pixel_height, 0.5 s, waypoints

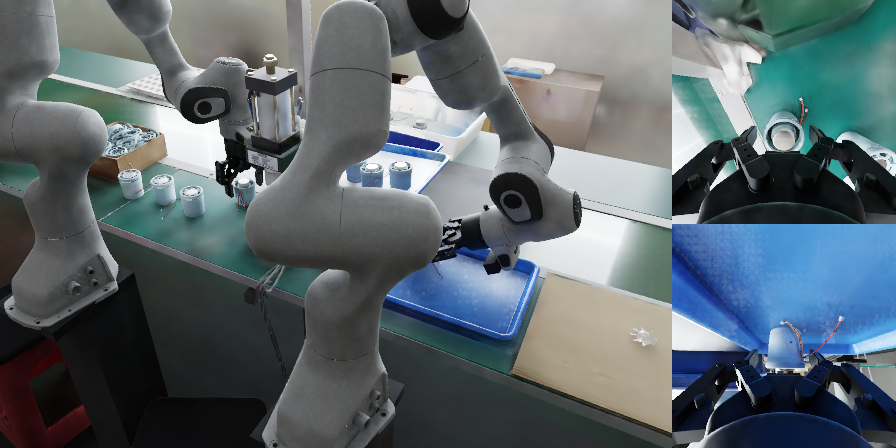R 193 712 961, -74 53 42, -49 1 -87, 80. L -239 716 1211, 0 100 0, -75 0 -66, 80. Camera 744, 0 57 82, 100 1 0

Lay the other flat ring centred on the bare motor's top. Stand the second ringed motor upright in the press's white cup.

R425223104485505481488 L244189026456500461499
